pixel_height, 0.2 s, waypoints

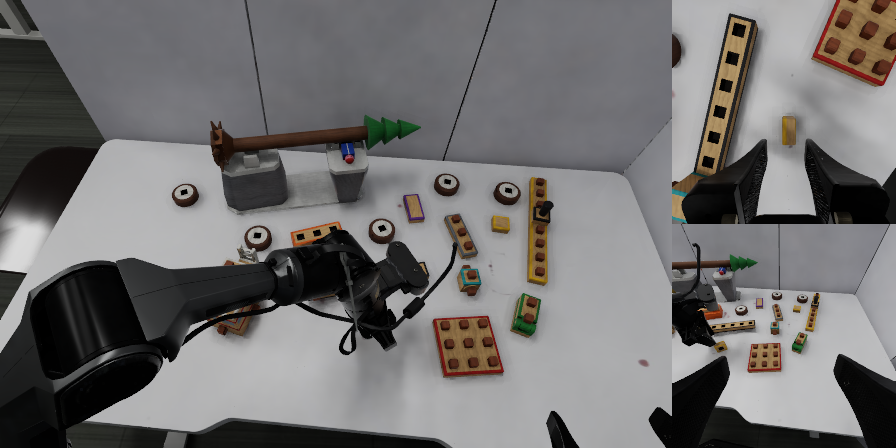R 274 458 75, -3 42 91, 100 2 2, 100. L 59 633 264, 22 97 11, 45 0 -89, 36. Camera 697, 0 82 57, 100 0 0

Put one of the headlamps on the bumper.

R610426240 L375317066501499498499
